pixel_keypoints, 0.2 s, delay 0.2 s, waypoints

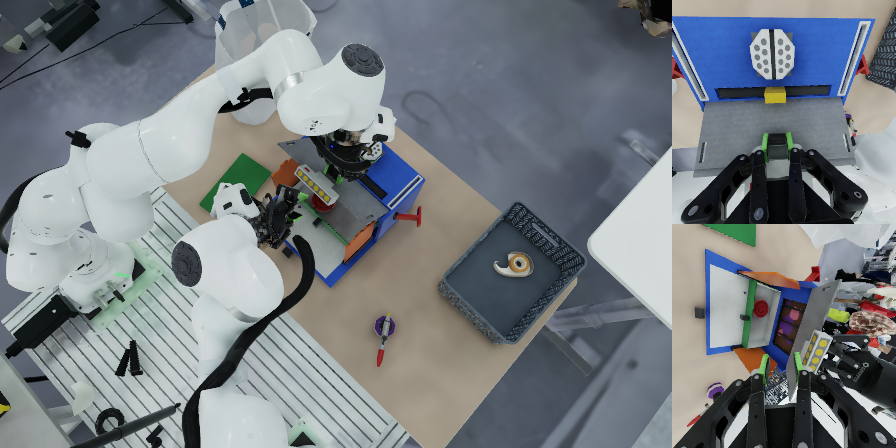R -83 -38 965, 39 -30 87, 25 -87 -41, 36. L -1 -114 1000, -13 40 91, 71 67 -20, 27. Camera 1183, 0 -29 -96

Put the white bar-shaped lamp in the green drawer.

R440478458463471466477436457 L507378501502428503496420498
